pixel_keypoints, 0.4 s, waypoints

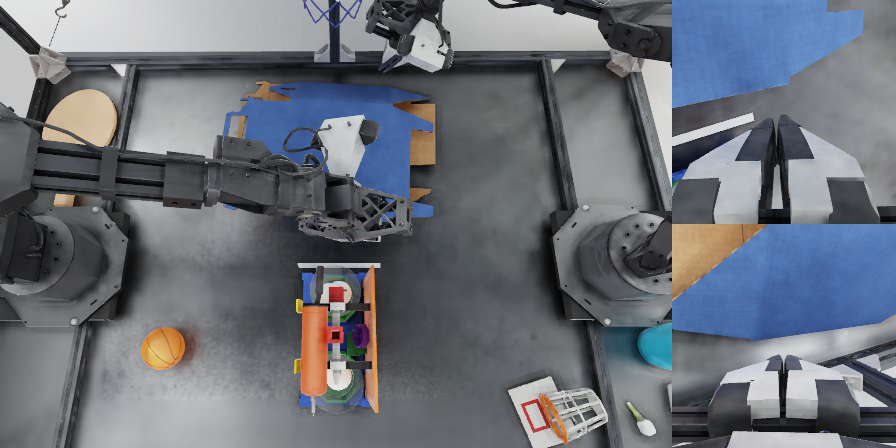R 92 -303 757, -39 34 85, -92 -21 -34, 0. L 62 6 607, 42 18 89, 91 -1 -42, 0. Camera 688, -1 -29 -96

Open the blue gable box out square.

R580208531551280527542275527 L508485547544509539533509539
